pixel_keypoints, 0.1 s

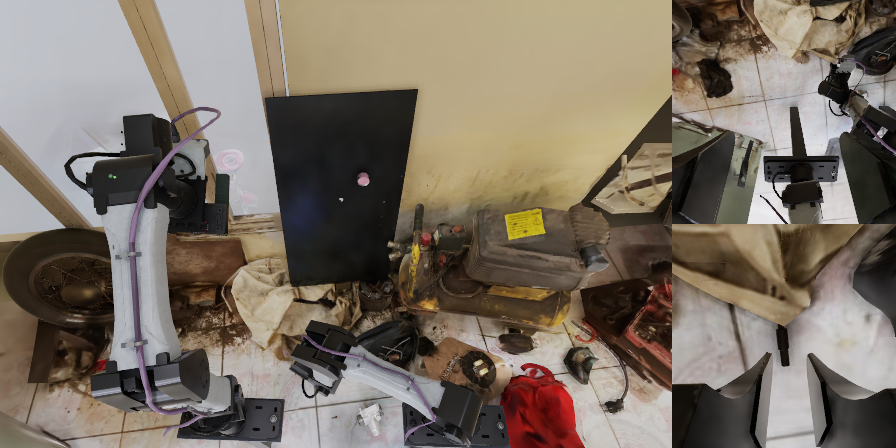R -28 455 1283, 4 -8 100, 100 3 -4, 28. L -248 6 718, 2 9 100, 100 4 -3, 87. Camera 1379, 0 -56 -83

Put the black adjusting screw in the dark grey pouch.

R488735500484708500496709500 L335495500
